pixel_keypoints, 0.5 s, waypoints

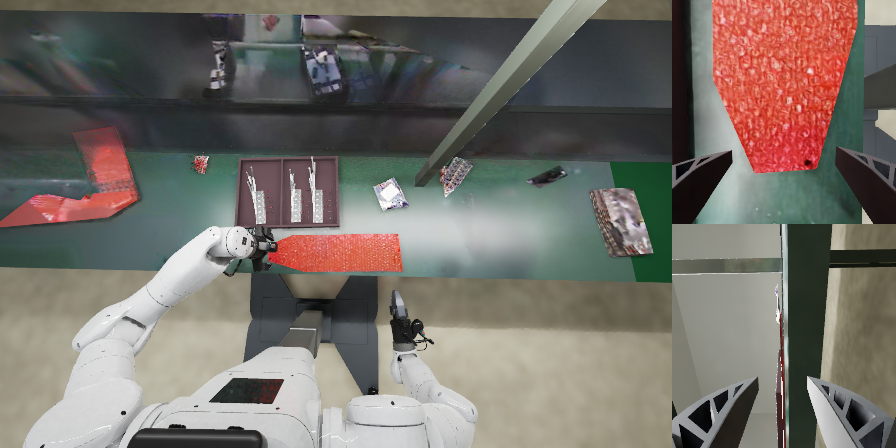R 212 263 900, -11 -97 20, 0 21 98, 39. L -236 100 892, 21 20 96, 0 98 -21, 90. Camera 938, 0 -21 -98

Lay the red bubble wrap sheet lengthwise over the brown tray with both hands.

R563658500559608494556606506 L421536542437564537438520537
